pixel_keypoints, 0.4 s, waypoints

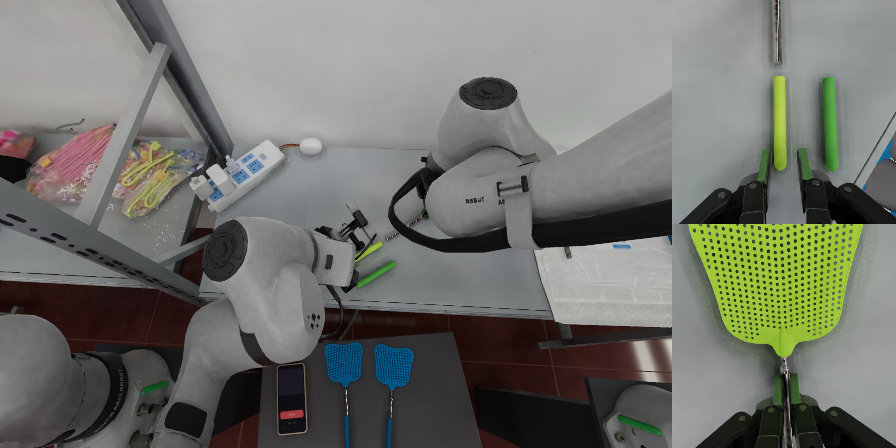R 214 -29 705, 6 41 91, 53 76 -37, 9. L 26 76 642, 44 14 89, 54 75 -38, 27. Camera 654, -3 -42 -91

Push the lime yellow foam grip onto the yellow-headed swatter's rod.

R606440500590476498596486502 L487552539520566534509543529
